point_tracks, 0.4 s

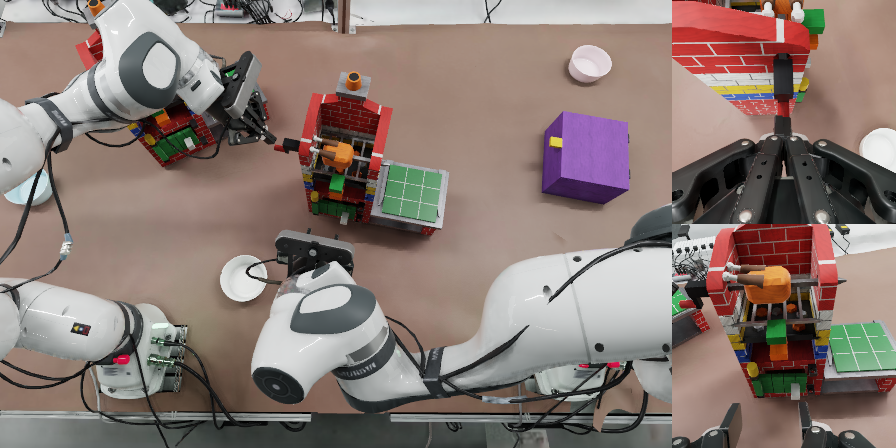R -26 29 792, 14 -49 86, 98 20 -5, 48. L -143 -179 850, 53 41 74, -25 91 -33, 0. Camera 1063, 0 -32 -95
0: (311.0, 275.0, 0.689)
1: (305.8, 235.3, 0.794)
2: (339.7, 242.1, 0.790)
10: (226.6, 103.3, 0.761)
11: (266.8, 143.3, 0.846)
12: (269.7, 135.2, 0.853)

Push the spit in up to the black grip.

0: (311.1, 271.6, 0.676)
1: (307.1, 230.8, 0.780)
2: (341.2, 237.8, 0.775)
10: (227.1, 105.4, 0.757)
11: (268.9, 143.9, 0.843)
12: (271.5, 135.6, 0.849)
